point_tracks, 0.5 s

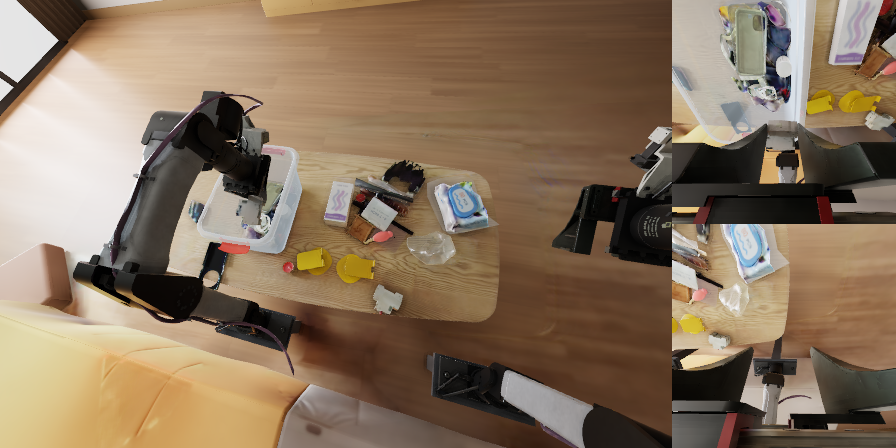R 432 35 390, 19 -4 98, 97 16 -18, 87. L -206 -75 591, 14 14 98, 97 18 -17, 44. Camera 728, -11 -42 -90
0: (679.6, 257.4, 0.272)
1: (553.4, 239.3, 0.399)
2: (627.1, 250.1, 0.380)
10: (228.1, 179.7, 0.473)
11: (267.5, 197.1, 0.586)
12: (245.1, 193.1, 0.596)

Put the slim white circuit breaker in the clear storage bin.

0: (679.8, 257.4, 0.272)
1: (553.5, 239.2, 0.399)
2: (627.2, 250.0, 0.380)
10: (238.8, 207.8, 0.585)
11: (265.1, 212.8, 0.701)
12: (259.1, 211.9, 0.704)
